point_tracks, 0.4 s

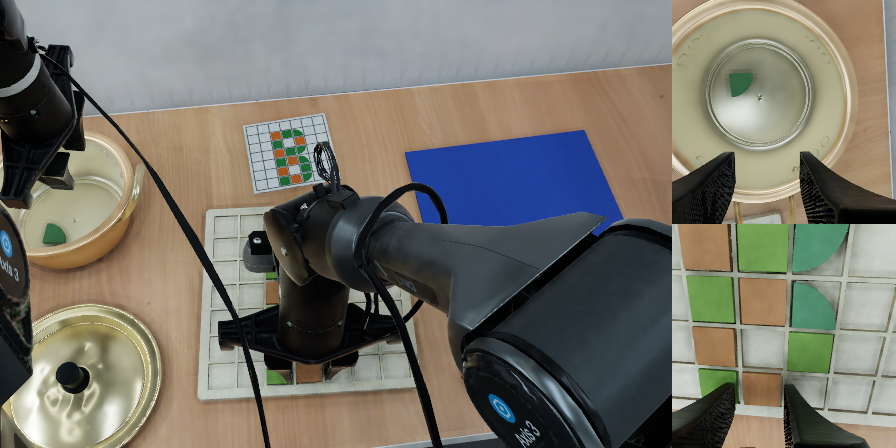R -27 139 655, -6 60 80, 100 -2 9, 34. L -273 -63 667, -3 41 91, 7 -91 41, 42. Camera 655, 0 -52 -86
0: (312.9, 303.5, 0.559)
1: (281.1, 366.1, 0.652)
2: (335.6, 364.1, 0.657)
10: (16.5, 90.3, 0.558)
11: (72.2, 134.8, 0.680)
12: (57.7, 188.5, 0.654)

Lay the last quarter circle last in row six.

0: (322.4, 283.0, 0.526)
1: (284.7, 347.3, 0.621)
2: (341.5, 345.4, 0.627)
10: (16.6, 90.3, 0.557)
11: (72.2, 134.5, 0.680)
12: (57.5, 188.6, 0.654)
